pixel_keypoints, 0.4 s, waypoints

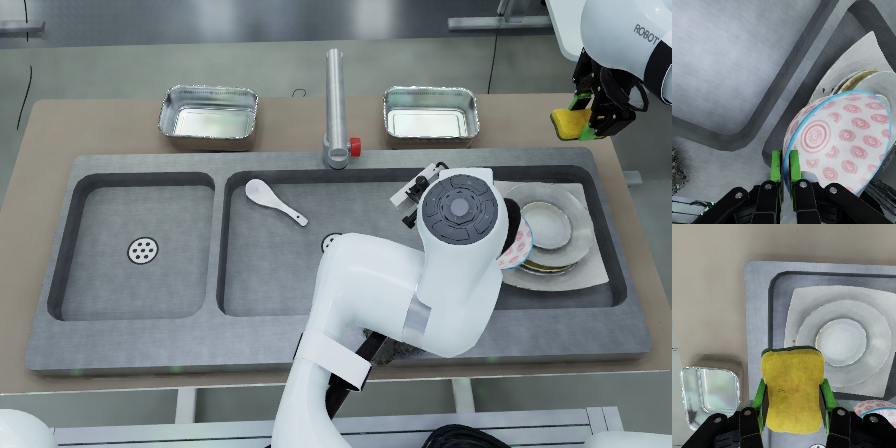R 380 -159 827, -1 48 88, 11 87 -47, 44. L 204 53 812, 27 19 95, 69 -72 -5, 5. Camera 878, 2 -48 -88

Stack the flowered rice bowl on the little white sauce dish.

R780262500741338489747357511 L687493538686511532676524532
